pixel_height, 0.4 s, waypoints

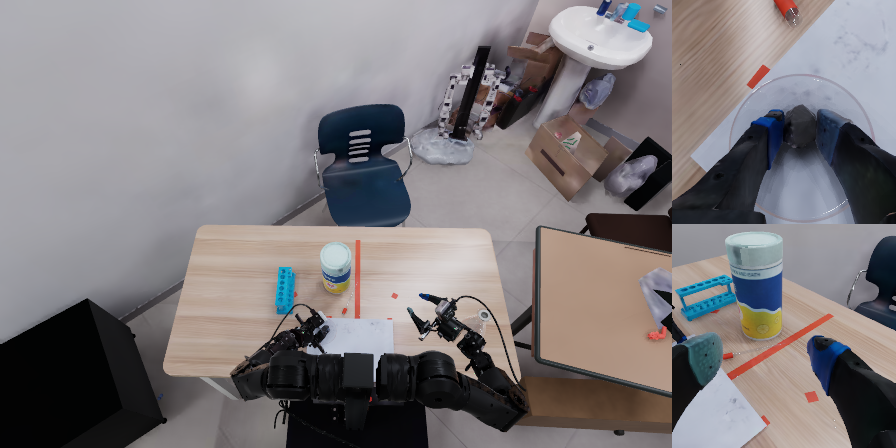R 221 1144 449, -72 9 69, 69 0 72, 56. L -69 1350 440, 59 67 46, 61 0 -79, 20. Camera 1369, -2 84 54, 100 2 0

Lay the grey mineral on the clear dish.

R409302228502493502501 L325328020500500499493
